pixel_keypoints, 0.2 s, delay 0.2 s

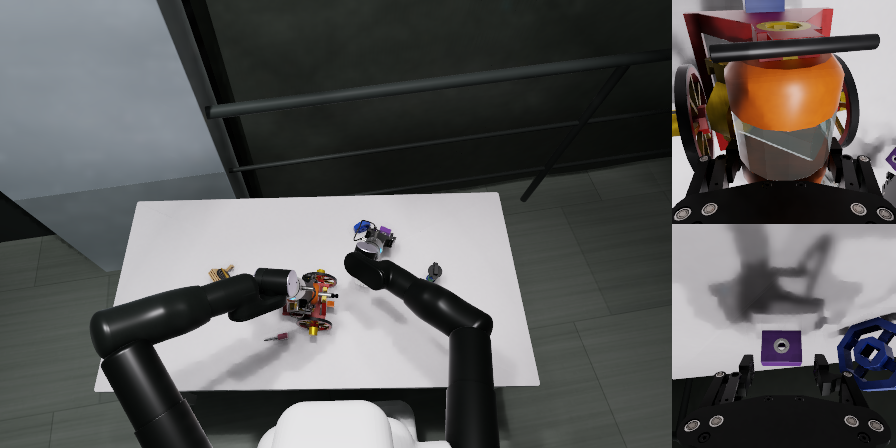R 148 30 1372, 29 -25 92, -91 -37 19, 49. L -65 192 1195, 26 24 94, 10 -97 22, 61. Camera 1277, 0 -46 -89

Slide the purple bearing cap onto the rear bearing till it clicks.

R539530509558520508535507509 L462598501477587500475622502
